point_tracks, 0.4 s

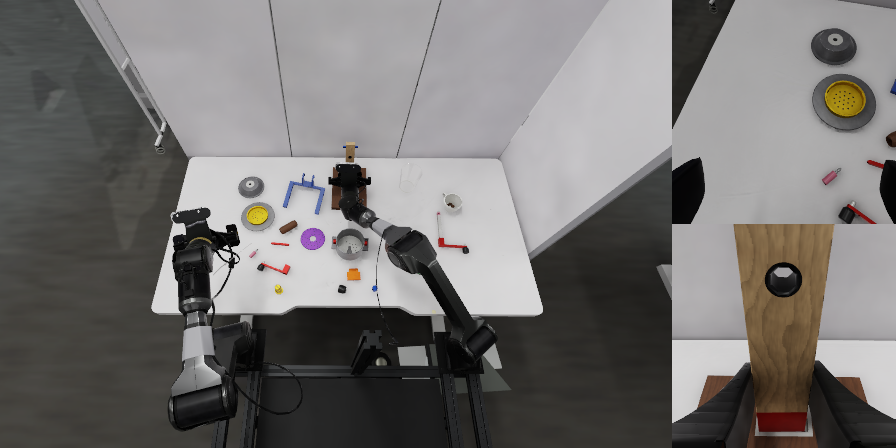R 48 -195 1219, 1 -68 73, 100 1 0, 30. L -323 27 885, -19 -22 96, 97 -20 14, 99. Camera 1043, 1 -47 -88
0: (350.1, 189.5, 1.131)
1: (342.5, 169.0, 1.219)
2: (356.4, 169.2, 1.219)
10: (202.1, 247.8, 0.771)
11: (234.2, 229.6, 0.894)
12: (187.0, 239.1, 0.877)

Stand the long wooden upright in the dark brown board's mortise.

0: (349.8, 189.7, 1.131)
1: (346.4, 169.6, 1.220)
2: (352.0, 169.7, 1.220)
10: (202.0, 247.8, 0.771)
11: (234.1, 229.6, 0.894)
12: (186.9, 239.2, 0.877)
